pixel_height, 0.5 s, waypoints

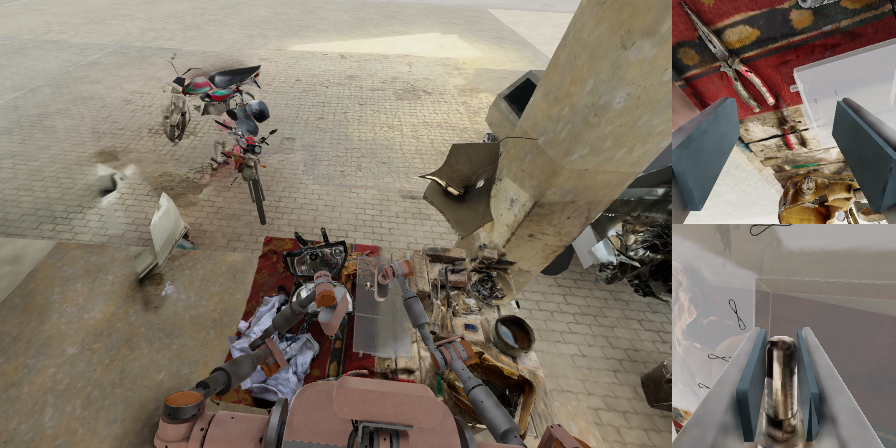R 230 1174 711, 2 94 34, -6 34 -94, 16. L 53 1036 453, 24 96 -12, 43 1 90, 51. Camera 1250, 2 72 69, 100 -3 0

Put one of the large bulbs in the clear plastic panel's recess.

R376289068501500499496 L341329215500500500499
